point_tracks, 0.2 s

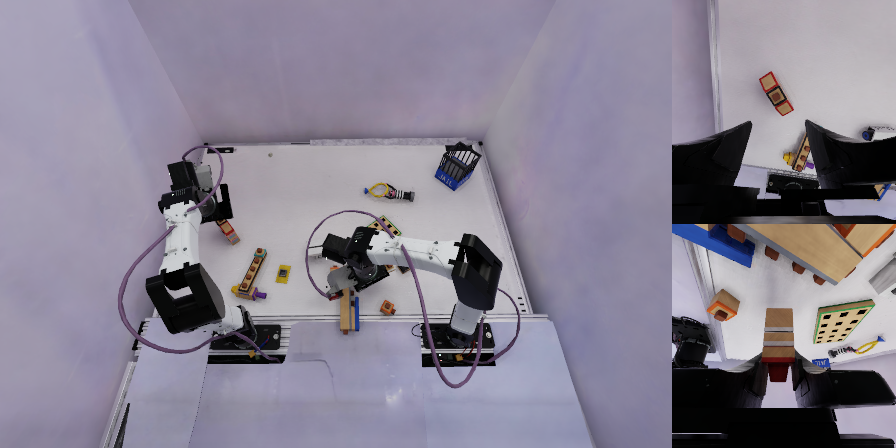R 126 140 915, 18 40 90, -44 -79 44, 31. L -367 -22 939, -10 -4 99, 98 -18 9, 81. Camera 953, -2 -51 -86
0: (376.2, 259.2, 0.807)
1: (382.9, 278.7, 0.904)
2: (374.4, 264.0, 0.926)
10: (202.1, 217.4, 0.819)
11: (231.9, 213.9, 0.943)
12: (198.1, 219.7, 0.934)

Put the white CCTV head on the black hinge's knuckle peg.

0: (388.6, 253.4, 0.788)
1: (387.3, 268.8, 0.895)
2: (385.3, 262.3, 0.903)
10: (213.2, 216.5, 0.829)
11: (247.0, 217.1, 0.946)
12: (214.5, 215.8, 0.951)
